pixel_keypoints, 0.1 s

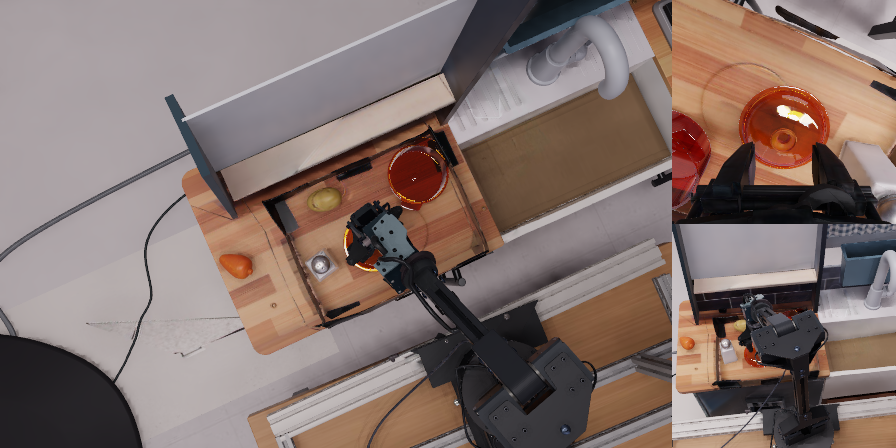R 52 20 976, -1 6 100, -68 74 -6, 42. Camera 1029, 0 -7 -100

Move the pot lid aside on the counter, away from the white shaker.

R543516509554497508521550508
